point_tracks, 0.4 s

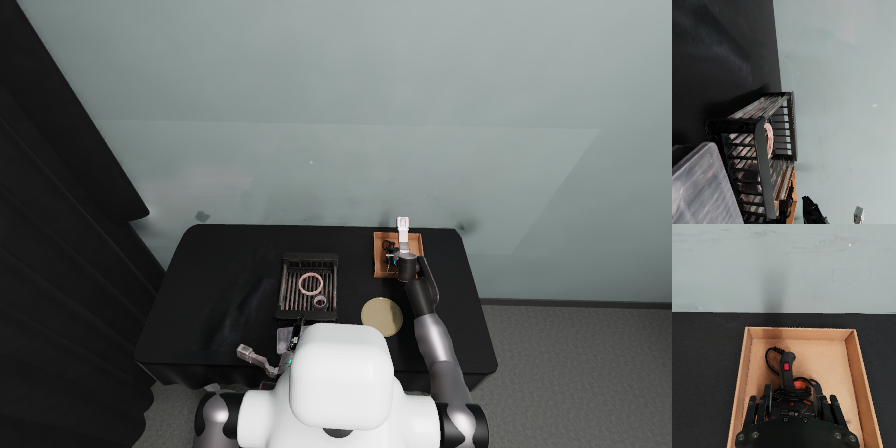R 239 92 1376, 4 -19 98, 100 4 -3, 47. L -115 320 1152, 10 -58 81, 7 -81 -59, 21. Camera 1234, 1 -63 -78
0: (399.7, 255.1, 1.258)
1: (387.1, 246.5, 1.377)
2: (403.8, 247.2, 1.375)
10: (294.9, 350.1, 1.054)
11: (302.0, 314.9, 1.140)
12: (301.8, 322.7, 1.163)

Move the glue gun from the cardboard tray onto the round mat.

0: (399.3, 255.3, 1.258)
1: (386.8, 246.6, 1.377)
2: (403.3, 247.4, 1.375)
10: (296.4, 355.7, 1.053)
11: (303.2, 320.4, 1.140)
12: (303.4, 328.2, 1.163)
